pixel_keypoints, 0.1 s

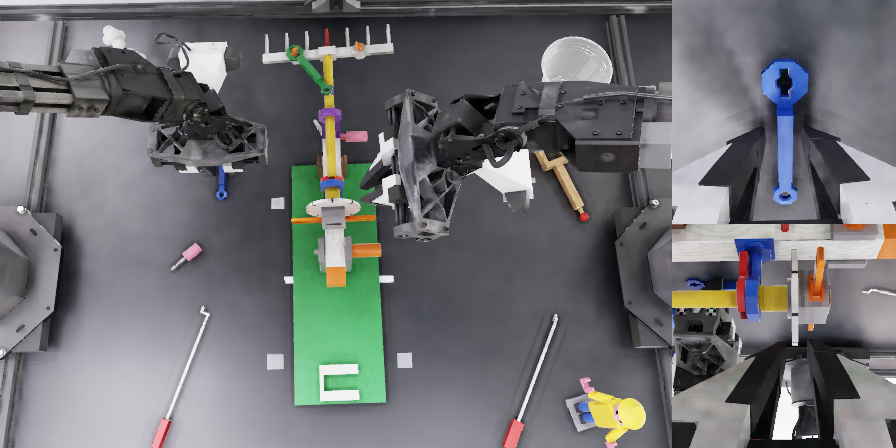R 35 -37 667, -57 25 79, 4 96 -28, 12. L -162 -74 846, 1 30 96, 100 -1 -1, 21. Camera 800, -1 -29 -96

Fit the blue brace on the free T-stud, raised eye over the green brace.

R607396500530427501532473499 L367366500393421500379422500
